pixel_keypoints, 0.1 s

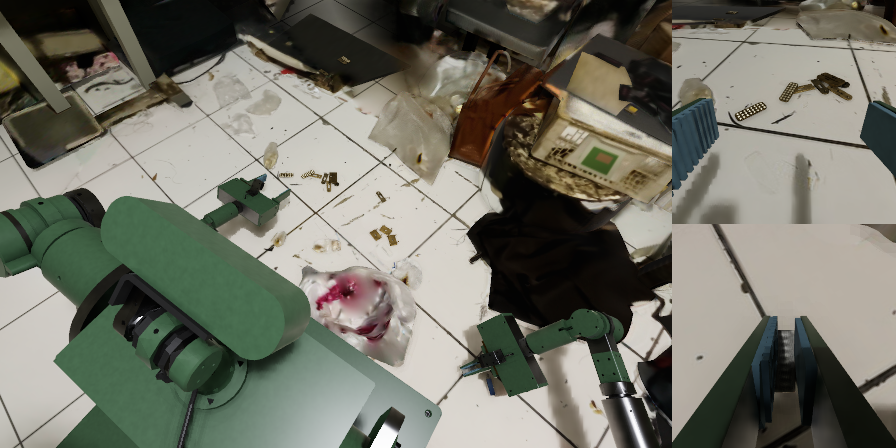R 310 341 876, -55 55 62, -25 -82 51, 10. L -181 -112 1107, 53 -44 73, 81 51 -29, 86. Camera 974, 0 -53 -85

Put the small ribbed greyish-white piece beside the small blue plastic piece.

R670699524631730524626716520 L411467500
